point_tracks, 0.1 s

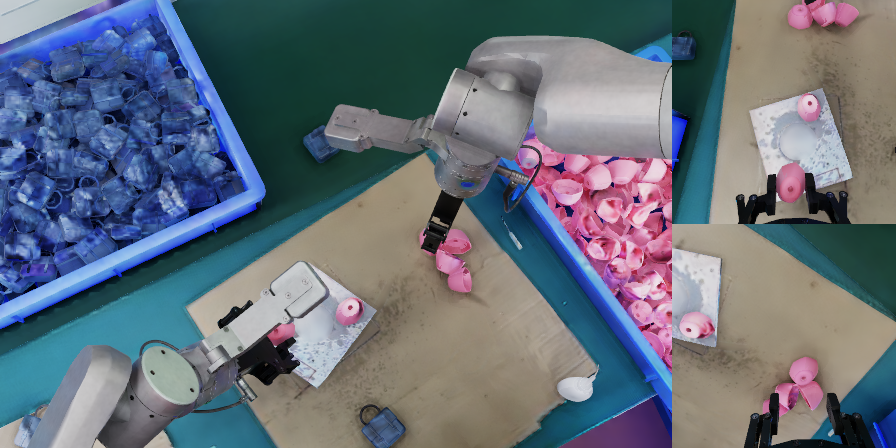R 122 -1 985, -5 38 92, 40 -84 37, 45. L -70 126 954, 38 -11 92, 63 76 -17, 28. Camera 1011, 0 -32 -95
0: (458.7, 179.3, 0.874)
1: (429.6, 246.3, 0.973)
2: (448.9, 199.9, 0.997)
10: (221.4, 361.6, 0.844)
11: (287.3, 350.7, 0.950)
12: (261.5, 318.0, 0.958)

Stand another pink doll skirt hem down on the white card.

0: (450.9, 193.5, 0.876)
1: (427.4, 251.5, 0.982)
2: (448.8, 203.7, 0.999)
10: (216.7, 342.2, 0.847)
11: (277.6, 344.6, 0.954)
12: (259.9, 317.5, 0.963)
